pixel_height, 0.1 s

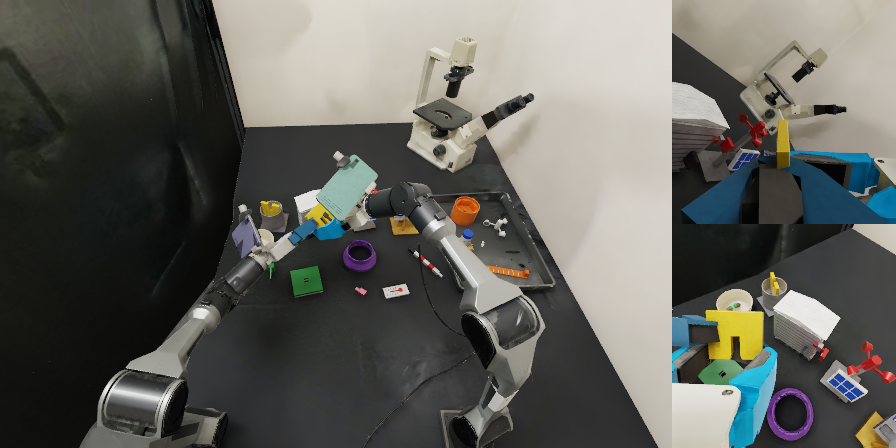R -31 644 557, -57 71 41, 59 1 81, 67. L -77 609 562, 57 -1 82, 54 -75 -38, 30. Camera 858, -1 75 66, 100 1 0

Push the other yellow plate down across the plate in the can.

R327225214500500500491 L309216247500500500503
